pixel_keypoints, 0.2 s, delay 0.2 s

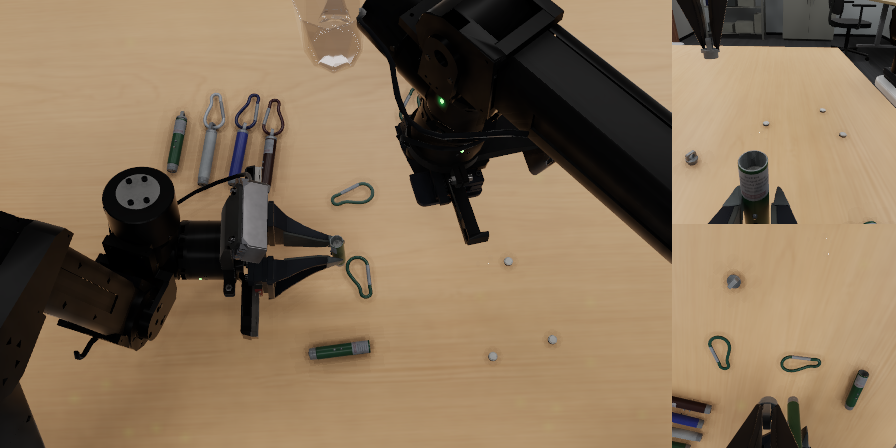R 82 -35 782, -7 37 93, 24 91 -34, 2. L -5 26 833, 100 0 4, 1 94 -35, 12. Camera 864, -5 -35 -94

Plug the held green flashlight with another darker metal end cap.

R530423488504489488505517490 L371540500495554503494526498
